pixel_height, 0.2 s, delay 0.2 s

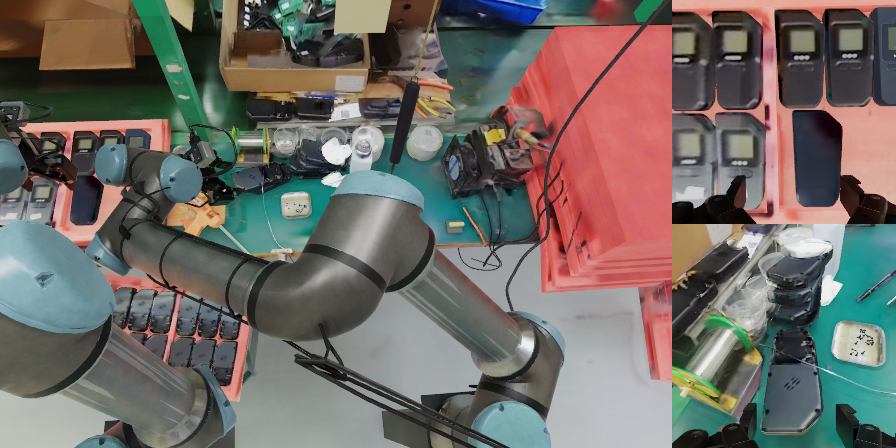R -189 964 504, 55 77 33, 40 10 -91, 67. L -539 869 428, 0 100 0, 100 0 6, 80. Camera 1035, 5 92 38, 100 -5 0

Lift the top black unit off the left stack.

R239180057500500500501 L052186165500500500501
